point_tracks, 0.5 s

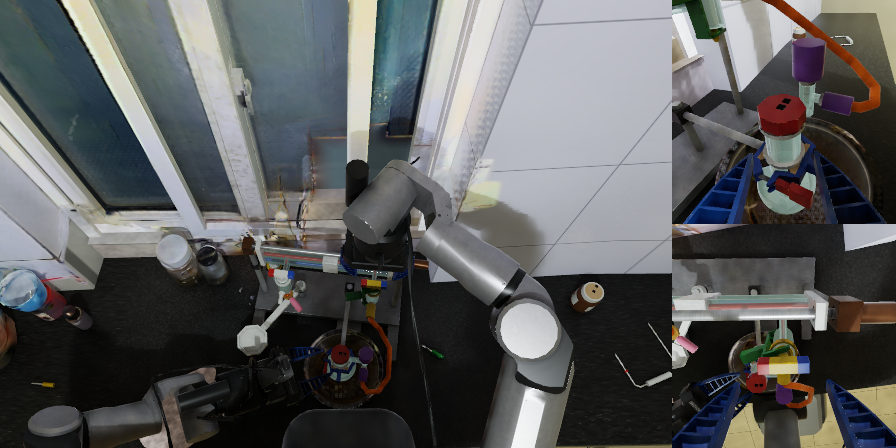R 75 99 1043, 2 45 90, 99 9 -6, 70. L -29 303 1172, 91 -20 37, 36 83 -43, 47. Camera 1316, -2 -45 -89
0: (378.4, 250.5, 0.936)
1: (351.7, 273.3, 1.046)
2: (398.4, 277.9, 1.040)
10: (269.7, 381.0, 1.127)
11: (327.9, 378.7, 1.158)
12: (317.2, 349.6, 1.186)

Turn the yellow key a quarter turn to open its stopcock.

0: (376.6, 261.2, 0.977)
1: (351.0, 282.1, 1.087)
2: (396.2, 286.5, 1.082)
10: (269.7, 381.1, 1.127)
11: (328.1, 379.1, 1.158)
12: (317.0, 349.3, 1.187)
